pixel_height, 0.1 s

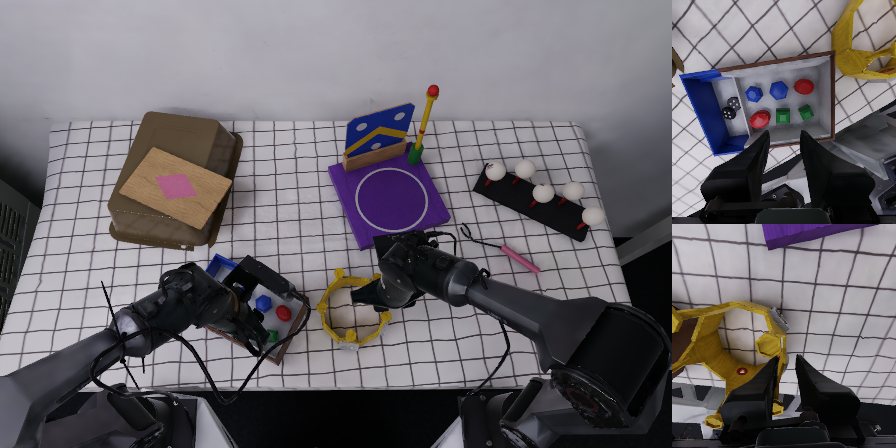R 106 776 196, 1 100 -2, 99 0 16, 20. L -150 751 157, 7 100 7, 83 -2 -56, 36. Camera 850, 1 91 41, 100 -1 0

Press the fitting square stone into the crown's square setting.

R387301063502499501499 L244319099500500500501
